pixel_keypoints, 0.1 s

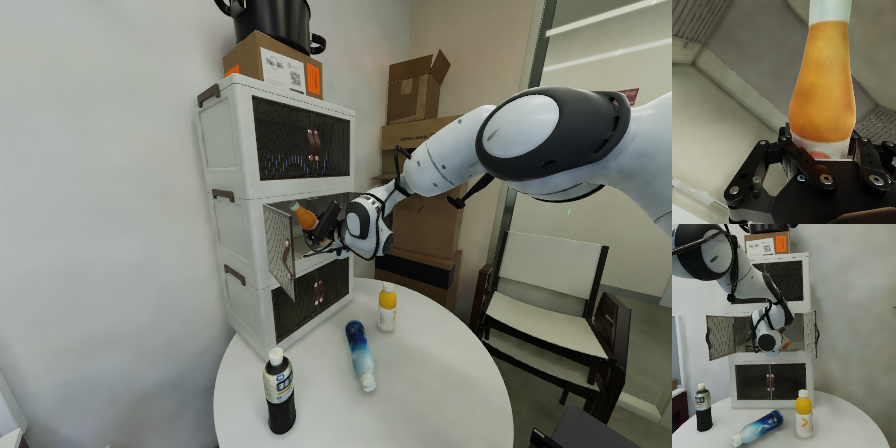R -106 0 826, -75 -17 64, 49 -80 36, 61. Camera 612, -1 -97 -25

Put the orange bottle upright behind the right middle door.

R496511530472507537479498527
